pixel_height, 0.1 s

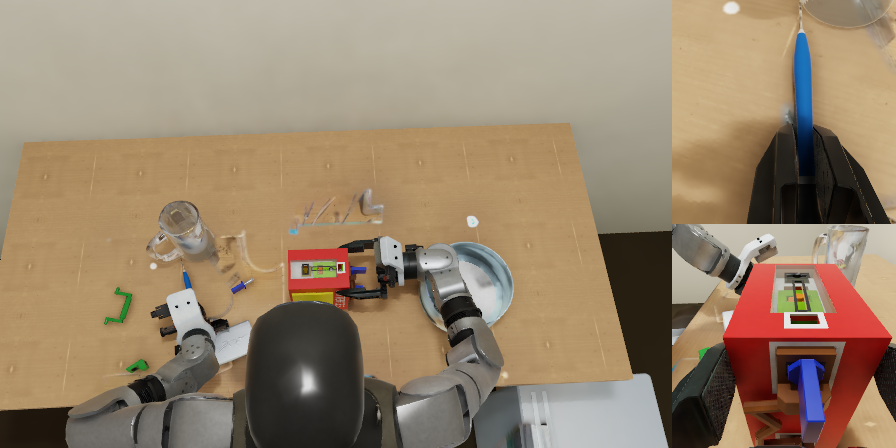R 18 930 304, -99 12 -4, -4 2 100, 72. L -261 1036 271, -27 65 71, 94 1 35, 9. Camera 1046, 1 92 39, 100 -1 0

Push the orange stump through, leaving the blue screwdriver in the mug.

R341272116500500500460 L193309025500501501491
